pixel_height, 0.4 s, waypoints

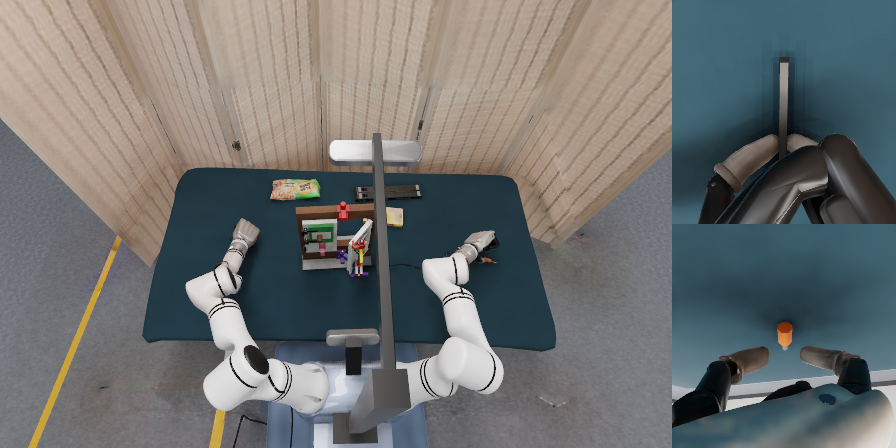R 545 1218 596, 59 77 -22, 35 0 94, 27, tips 14 95 119, 4 122 150, -8 78 94, -25 82 77, -43 76 77. L -337 1250 659, -7 100 0, 35 3 94, 5, tips 15 98 109, 43 105 136, 34 75 79, 51 74 70, 61 80 51. Camera 1255, 0 86 51, 100 0 0

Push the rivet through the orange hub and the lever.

R486256036500499499499t500500500i500499500l500500500 L245243006501502500495t500500500i500500500
